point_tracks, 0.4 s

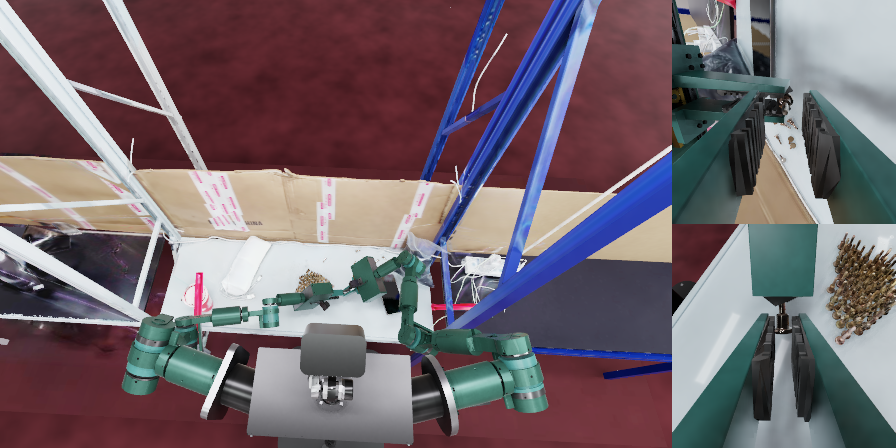R 40 270 1462, -68 51 53, -30 -85 43, 10. L 7 274 1447, 78 4 62, -54 53 65, 21. Camera 1517, 1 -46 -89
0: (368.2, 279.3, 1.398)
1: (347.4, 296.1, 1.456)
2: (345.0, 289.0, 1.469)
10: (312.4, 296.9, 1.372)
11: (334.9, 296.5, 1.460)
12: (340.6, 292.2, 1.433)

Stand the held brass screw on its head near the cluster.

0: (368.2, 279.4, 1.398)
1: (347.3, 295.6, 1.457)
2: (345.2, 289.4, 1.468)
10: (313.1, 297.1, 1.372)
11: (336.9, 295.7, 1.454)
12: (340.0, 293.4, 1.439)
